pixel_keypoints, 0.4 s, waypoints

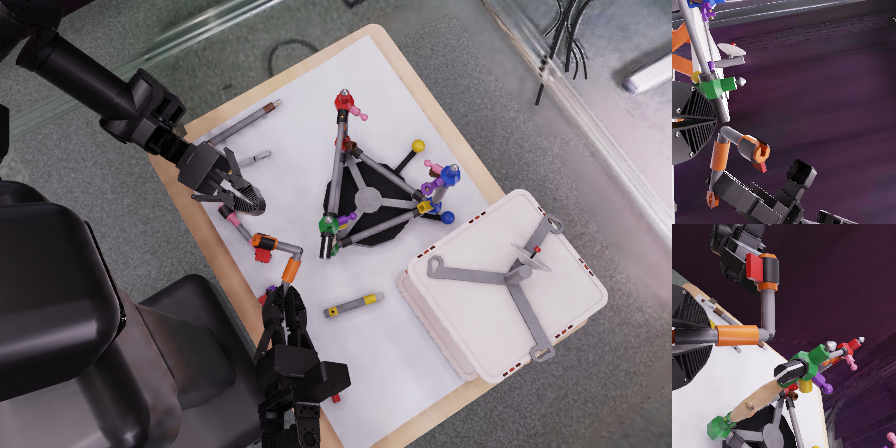R -84 114 893, -11 -84 54, 81 24 54, 13. L -129 -28 904, 77 54 -35, -57 82 2, 0. Camera 1102, 0 -25 -97

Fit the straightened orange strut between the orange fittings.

R458692517447582513458586506 L380434508424497501430482501
